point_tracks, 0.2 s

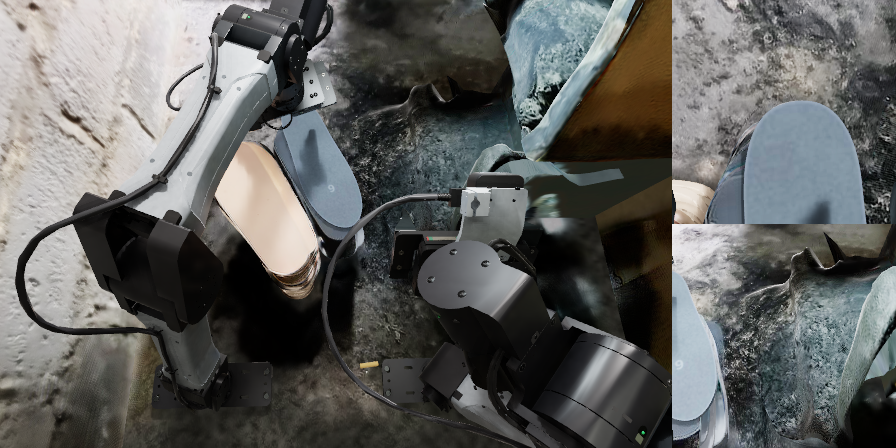R 129 -5 442, -1 -62 79, 100 -1 1, 98. L -78 -196 636, -5 -6 100, 95 -32 3, 93. Camera 717, 1 -32 -95
0: (480.5, 299.9, 0.347)
1: (396.9, 219.8, 0.441)
2: (499.2, 219.2, 0.443)
10: (282.6, 83.8, 0.516)
11: (320.9, 95.1, 0.637)
12: (256.3, 116.5, 0.634)

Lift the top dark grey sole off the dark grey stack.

10: (288.5, 79.1, 0.519)
11: (324.6, 90.5, 0.640)
12: (260.5, 111.9, 0.636)
